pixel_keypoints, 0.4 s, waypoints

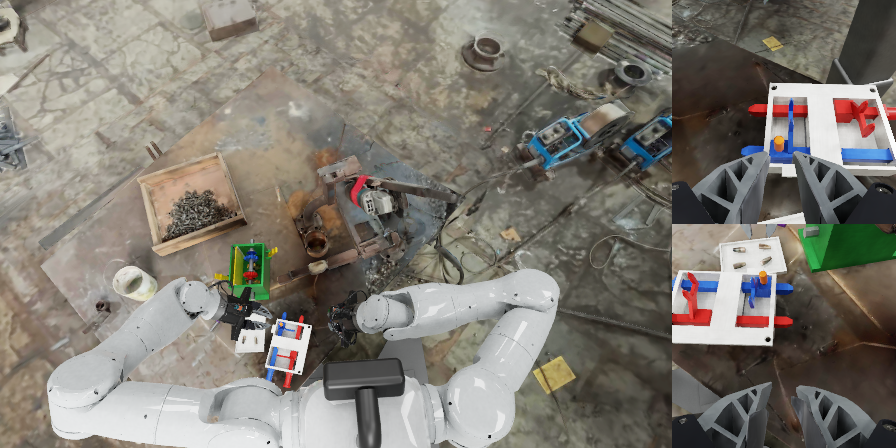R -6 280 1049, -53 25 81, 18 -90 40, 20. L -203 287 1072, 69 40 60, -17 90 -40, 16. Camera 1213, -1 -41 -91

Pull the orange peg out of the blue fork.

R521641500497656498499631502 L410633537441659532445638535
